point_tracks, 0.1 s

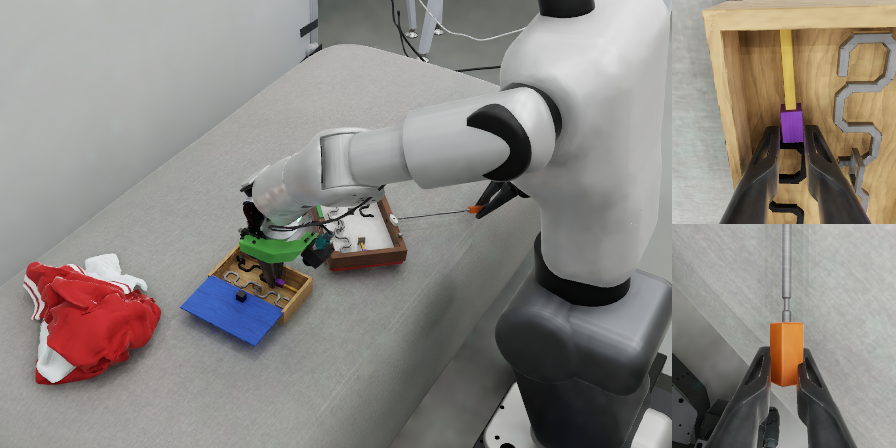R 226 -26 1429, -61 65 45, -25 -70 67, 12. L -85 78 1290, 4 76 65, -53 57 -63, 12. Camera 895, 1 -77 -64
0: (533.1, 155.1, 1.375)
1: (483.0, 214.4, 1.419)
2: (475.8, 200.6, 1.440)
10: (268.9, 214.3, 1.212)
11: (270.1, 285.8, 1.280)
12: (283.0, 271.9, 1.300)

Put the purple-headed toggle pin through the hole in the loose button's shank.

0: (533.2, 155.1, 1.375)
1: (481.8, 211.9, 1.423)
2: (477.3, 203.2, 1.436)
10: (268.9, 214.3, 1.212)
11: (270.3, 285.5, 1.280)
12: (282.7, 272.2, 1.300)
